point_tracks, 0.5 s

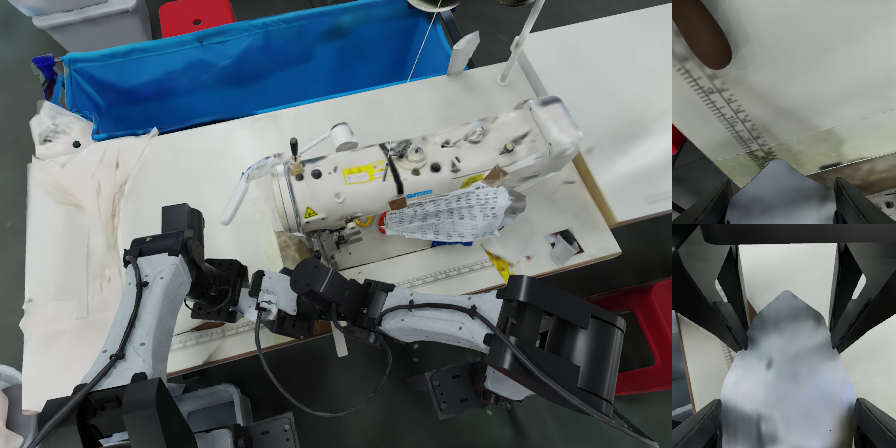R -122 144 728, -80 13 58, 12 -92 38, 64. L -175 140 738, 27 39 88, 12 -92 37, 51. Camera 811, 0 -37 -93
0: (319.8, 302.9, 0.658)
1: (263.5, 327.7, 0.712)
2: (272.1, 281.6, 0.744)
10: (203.7, 283.3, 0.632)
11: (244.0, 281.6, 0.751)
12: (236.0, 320.2, 0.725)

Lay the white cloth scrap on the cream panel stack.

0: (341.4, 305.3, 0.651)
1: (282.9, 328.5, 0.706)
2: (291.5, 283.2, 0.737)
10: (178.3, 281.9, 0.624)
11: (220.6, 290.0, 0.736)
12: (217.4, 306.3, 0.725)
